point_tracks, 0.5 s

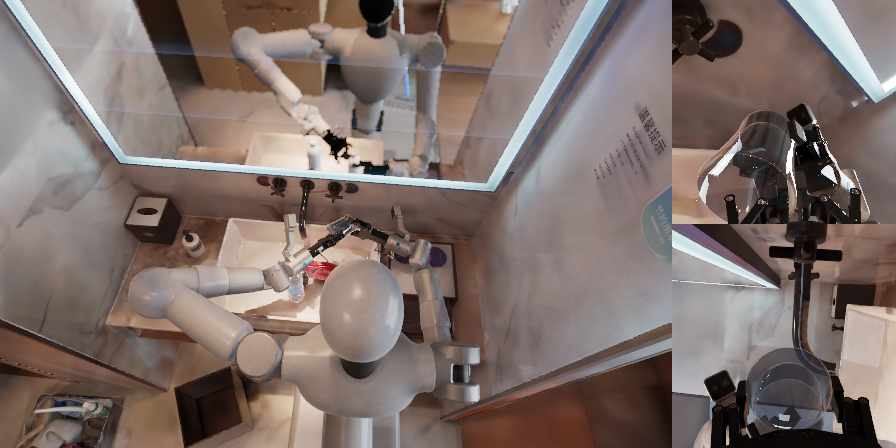R 51 5 1295, -92 -39 8, -10 41 90, 62. L 10 33 1246, 73 -49 48, 50 -8 -86, 5. Camera 1387, 1 -53 -85
0: (383.1, 238.9, 1.286)
1: (352.4, 220.3, 1.258)
2: (349.2, 230.2, 1.333)
10: (311.5, 252.8, 1.189)
11: (341.0, 233.6, 1.235)
12: (337.1, 234.0, 1.257)

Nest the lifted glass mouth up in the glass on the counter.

0: (383.0, 239.3, 1.286)
1: (352.6, 220.2, 1.254)
2: (349.0, 231.0, 1.336)
10: (311.6, 252.4, 1.188)
11: (340.7, 233.1, 1.236)
12: (337.6, 233.5, 1.254)
